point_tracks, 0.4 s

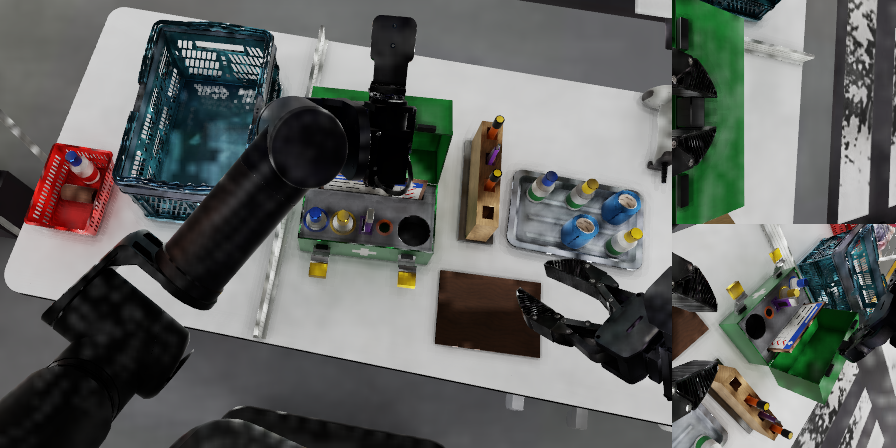R 262 79 705, -52 -36 78, 75 -62 22, 44. L 66 -164 812, 7 -31 95, 99 11 -4, 26. Camera 913, 0 -33 -94
0: (627.2, 333.0, 0.612)
1: (523.3, 301.6, 0.698)
2: (556.6, 269.4, 0.712)
10: (381.4, 124.3, 0.698)
11: (396.5, 114.8, 0.811)
12: (365.5, 111.7, 0.813)

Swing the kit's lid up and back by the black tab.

0: (627.2, 333.0, 0.612)
1: (523.1, 301.8, 0.698)
2: (556.9, 269.2, 0.712)
10: (381.3, 125.0, 0.699)
11: (402.6, 116.6, 0.812)
12: (359.1, 112.2, 0.815)
